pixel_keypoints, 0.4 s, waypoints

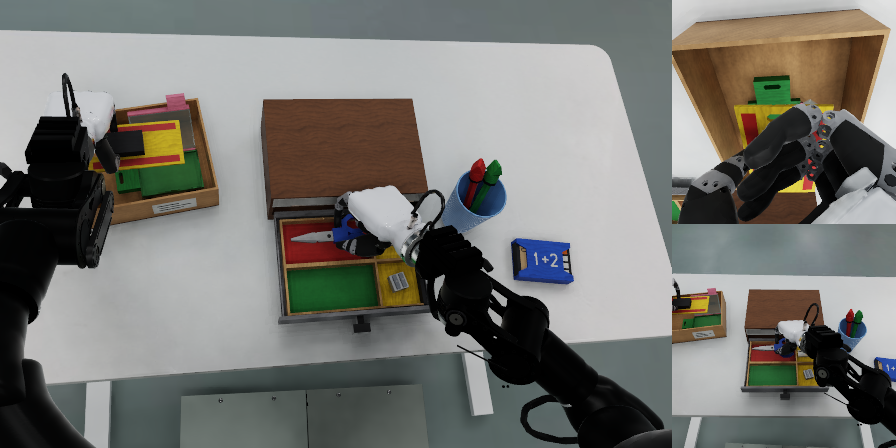R 2 16 907, -80 28 53, -13 -95 30, 21, tips -45 123 183, -48 167 202, -49 123 148, -68 130 138, -87 137 128. L -315 -114 861, 20 26 94, -19 -93 30, 32, tips 36 109 189, 39 178 200, 43 125 148, 65 130 140, 85 134 133. Camera 911, 17 -35 -92

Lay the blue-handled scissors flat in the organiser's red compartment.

R568484507501527510499508503t500500500i500500500l500500500 L233341526283386517284404528t500499500i500501500
